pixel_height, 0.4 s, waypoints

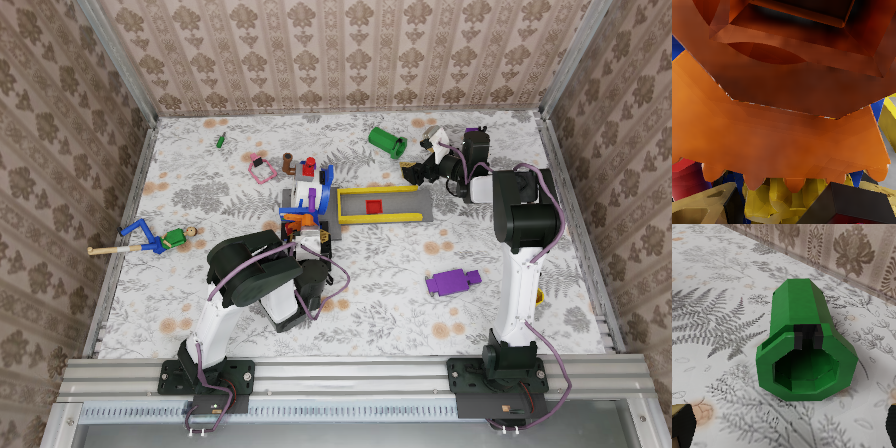R 177 892 703, -71 32 63, 66 0 75, 87. L -92 911 481, -2 17 99, 100 1 2, 48. Camera 948, -3 87 49, 100 3 0

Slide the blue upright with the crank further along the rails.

R414155056500500500501 L310238038500500500512
